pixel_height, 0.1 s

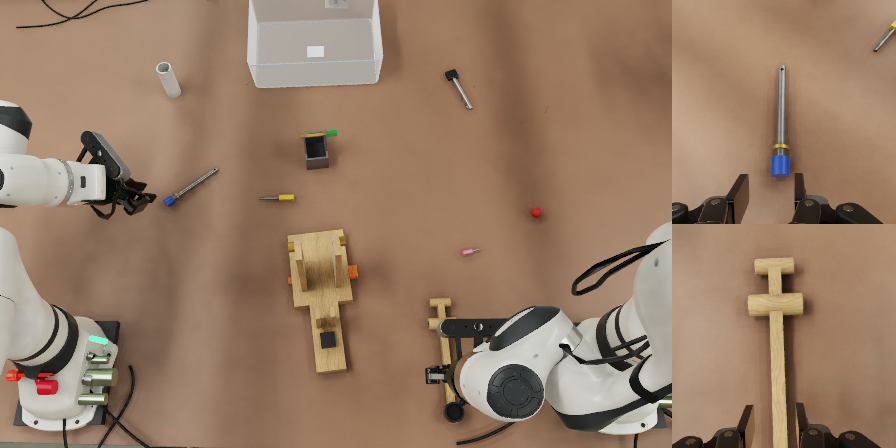R 213 1070 192, -1 96 27, 100 0 2, 34. L -425 1061 570, 40 85 35, 66 -1 -75, 36. Camera 1154, -1 91 42, 100 1 0

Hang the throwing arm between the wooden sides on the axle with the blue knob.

R455370084500500500501 L150193085501499499499
